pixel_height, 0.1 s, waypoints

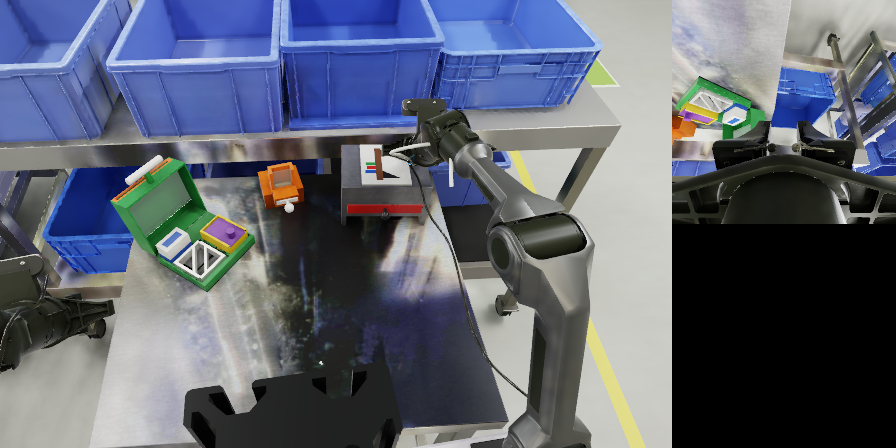R 169 603 706, -1 77 64, -100 0 -1, 0. L -389 579 330, -17 77 62, -97 0 -26, 27. Camera 739, 0 76 66, 100 0 0

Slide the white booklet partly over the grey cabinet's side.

R419160126501501500500 L069313160500501499502
